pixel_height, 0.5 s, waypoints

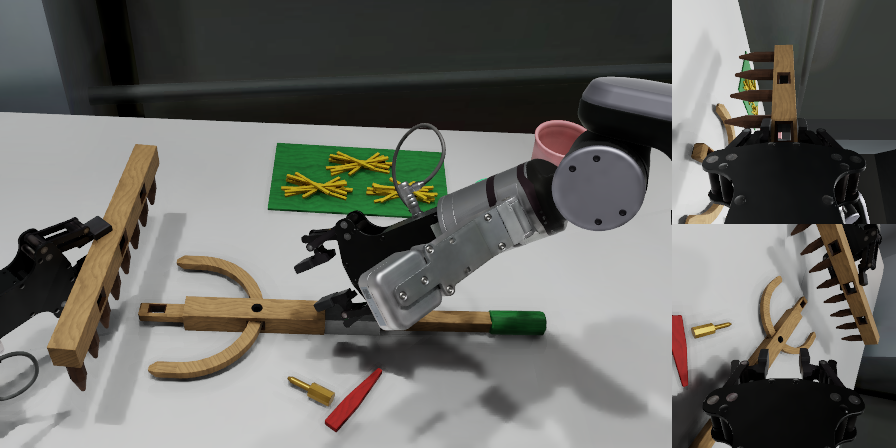R 10 485 414, -77 63 11, -48 -68 56, 30. L -189 477 446, 64 1 77, 1 -100 1, 24. Camera 577, 3 71 71, 100 -5 0

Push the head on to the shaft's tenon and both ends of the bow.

R309284072445539498500 L096239102500500500476
